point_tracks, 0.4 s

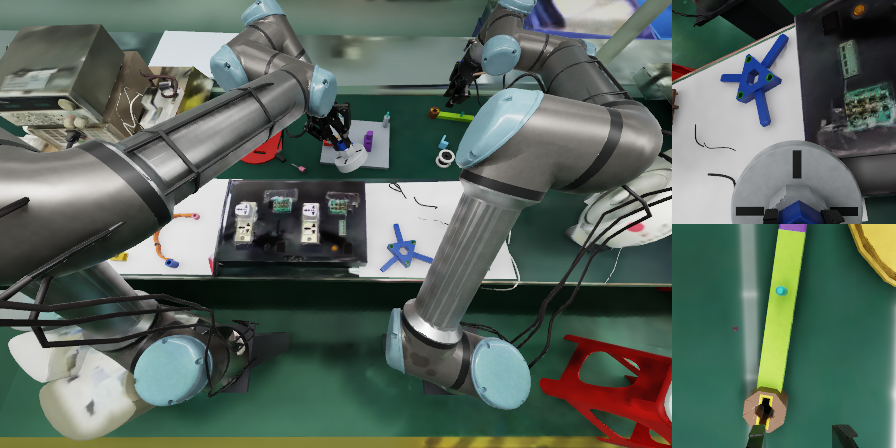R 393 -435 878, -10 28 96, -2 96 -28, 41. L 16 -212 664, 51 61 60, -82 14 56, 27. Camera 753, 0 -38 -93
0: (469.9, 69.5, 0.763)
1: (447.9, 92.1, 0.887)
2: (449.8, 106.4, 0.870)
10: (316.4, 102.4, 0.592)
11: (334.7, 146.2, 0.678)
12: (349.6, 140.6, 0.651)

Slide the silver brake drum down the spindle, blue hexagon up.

0: (473.2, 74.5, 0.818)
1: (456.7, 98.8, 0.941)
2: (456.9, 110.7, 0.918)
10: (316.4, 102.3, 0.592)
11: (338.8, 144.6, 0.670)
12: (345.1, 142.2, 0.659)
